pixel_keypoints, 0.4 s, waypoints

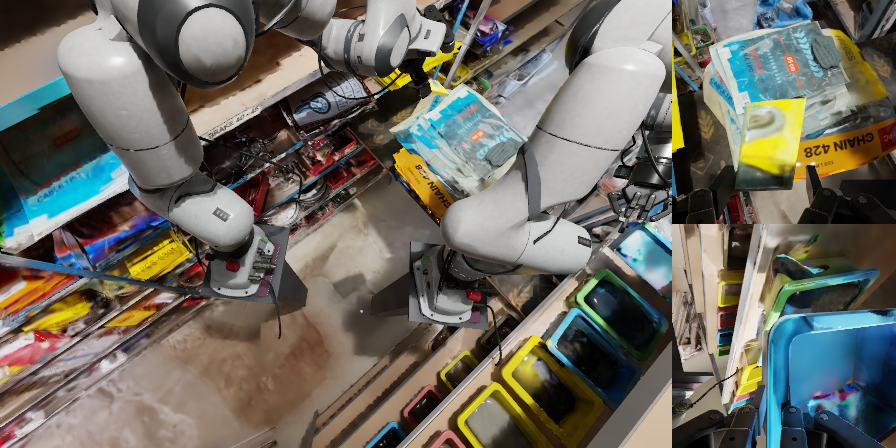R 753 13 724, -25 95 18, 78 31 -55, 16. L 244 -397 810, 47 14 87, 32 89 -31, 63. Camera 887, 1 -33 -94

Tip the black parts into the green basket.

R784372516752434570760439578 L574254500587303508581287492
